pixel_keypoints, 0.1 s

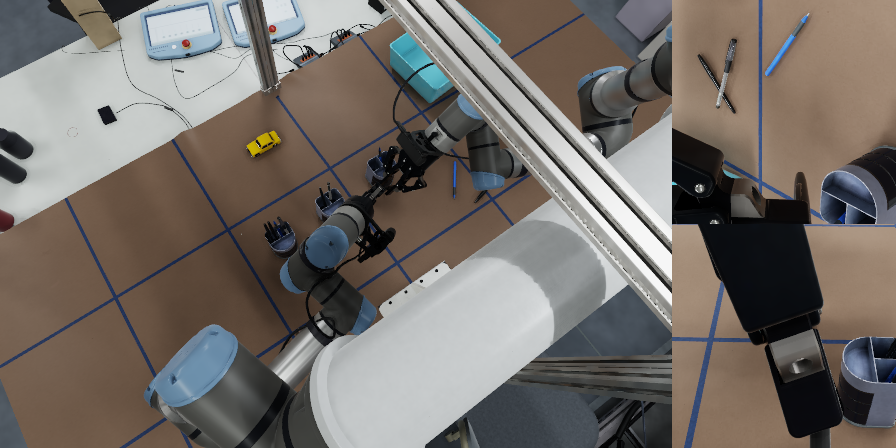R 132 -97 1131, -59 58 55, -55 -80 25, 29. L 95 -80 1090, 37 -41 83, -59 58 55, 7. Camera 1361, 0 -30 -95

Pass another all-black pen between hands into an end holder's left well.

R586393493561453493548427495 L519481488532457487537450491
